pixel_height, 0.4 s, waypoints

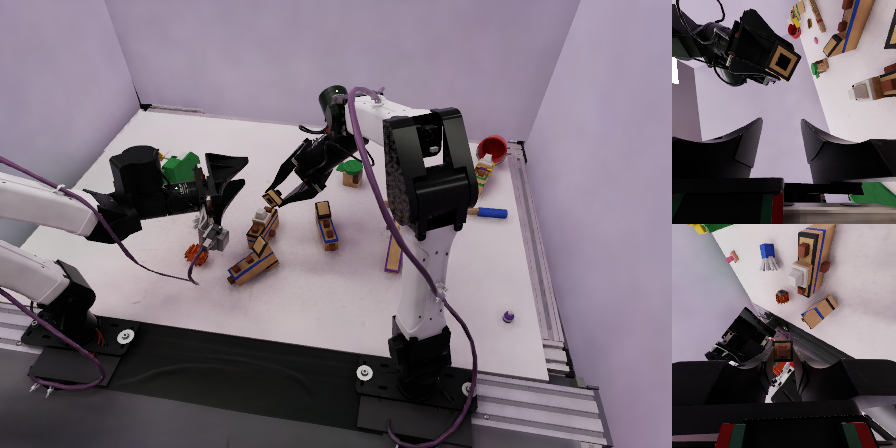R -109 554 633, -73 68 3, 63 70 -33, 31. L -181 532 661, 92 14 37, -22 96 18, 61. Camera 727, 0 71 70, 100 0 0

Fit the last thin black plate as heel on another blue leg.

R277184177462531492489 L241175195500500500501
